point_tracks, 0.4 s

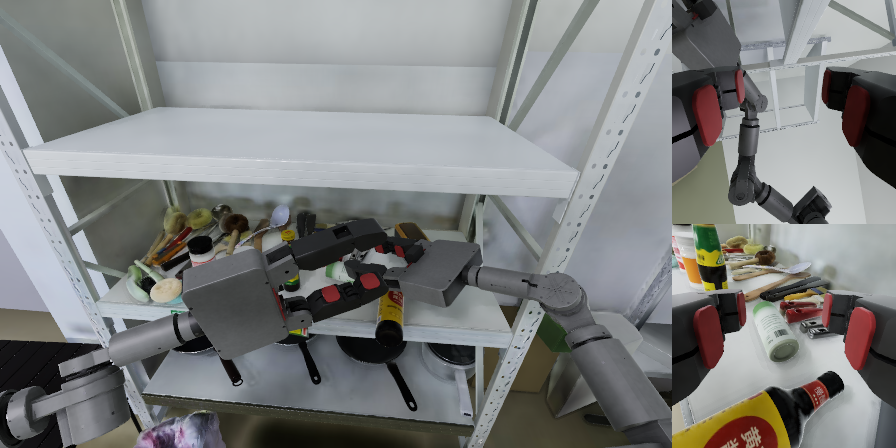R 80 88 877, -66 -6 75, 68 -47 56, 106. L 66 60 539, 93 -30 19, -11 -74 -66, 106. Base. Camera 623, 1 -87 -50
0: (400.9, 262.8, 0.788)
1: (350.3, 268.8, 0.842)
2: (379.2, 244.4, 0.913)
10: (307.4, 283.9, 0.517)
11: (374.1, 232.9, 0.497)
12: (376.1, 283.0, 0.581)
base: (0.000, 0.000, 0.000)

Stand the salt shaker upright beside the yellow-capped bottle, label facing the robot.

0: (409.2, 270.6, 0.782)
1: (358.0, 279.9, 0.833)
2: (384.9, 254.4, 0.908)
10: (307.4, 283.9, 0.516)
11: (374.1, 232.9, 0.497)
12: (376.2, 283.0, 0.581)
